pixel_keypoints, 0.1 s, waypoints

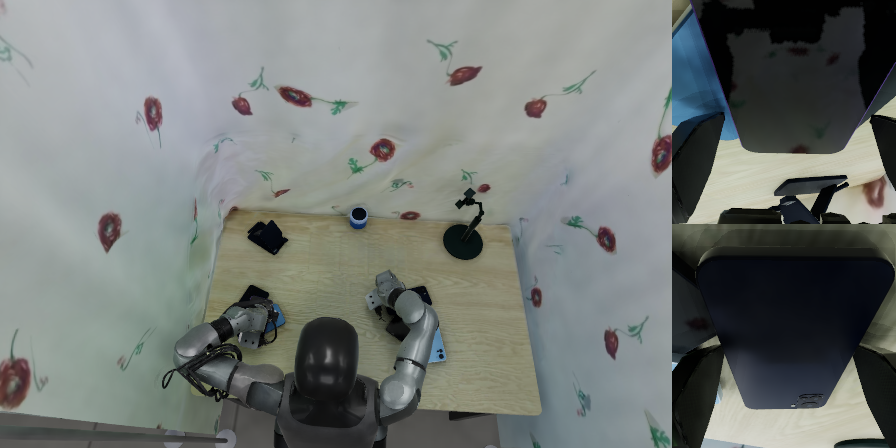R 204 236 1232, 37 46 81, -23 -80 56, 70. L -232 259 1189, -16 8 98, -95 -27 -13, 82. Camera 1206, 1 -48 -87

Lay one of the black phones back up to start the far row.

R556590484568621494564600476 L421639499406623499439635499
